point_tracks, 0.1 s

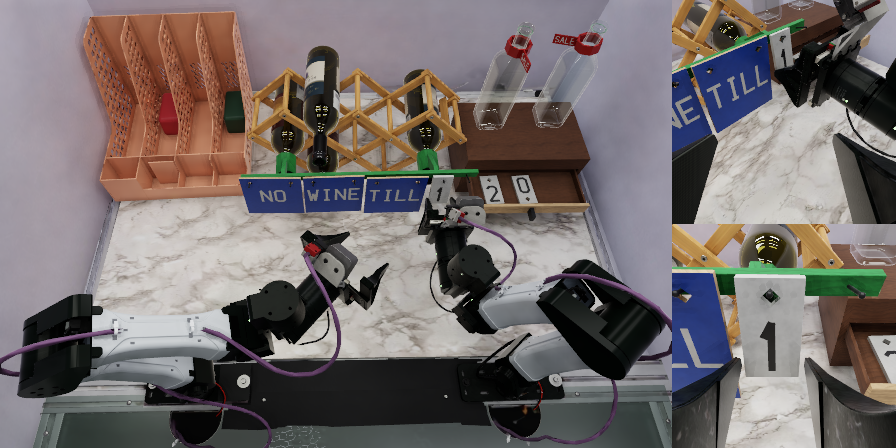R 210 -46 927, -3 -92 39, 100 -3 1, 46. L 47 46 783, 67 -68 29, 74 59 -33, 86. Camera 941, 0 -49 -87
0: (447.3, 257.8, 0.881)
1: (423.6, 201.8, 0.927)
2: (456.4, 200.9, 0.928)
10: (315.6, 302.8, 0.748)
11: (387.8, 270.3, 0.766)
12: (340.6, 232.7, 0.800)

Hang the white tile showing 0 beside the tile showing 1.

0: (447.4, 257.8, 0.880)
1: (423.7, 201.8, 0.927)
2: (456.4, 200.9, 0.927)
